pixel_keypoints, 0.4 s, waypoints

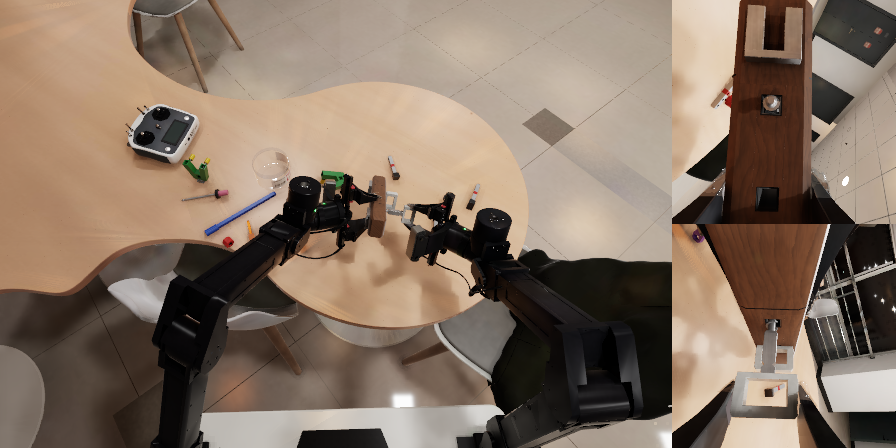R 169 -17 840, -70 -42 57, 12 -87 -48, 41. L 86 -33 845, 90 -14 41, 10 -85 -52, 52. Camera 877, -1 -48 -88

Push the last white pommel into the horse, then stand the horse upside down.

R622521499573501495578471501 L490487500540458504536494497
